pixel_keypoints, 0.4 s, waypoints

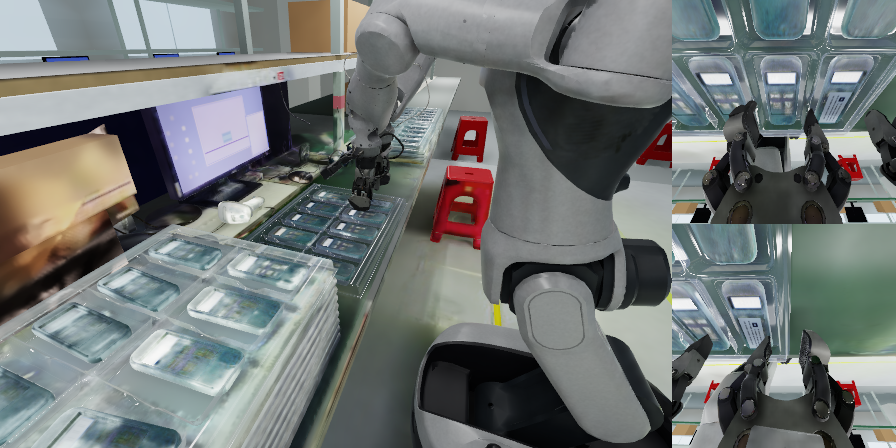R 141 -129 1034, 1 87 49, 40 -46 80, 39. L 83 -63 919, 1 87 50, 39 -46 79, 62. Camera 457, 0 -87 -50

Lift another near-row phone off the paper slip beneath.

R544389500538448496544437504 L529428520531476515523492524
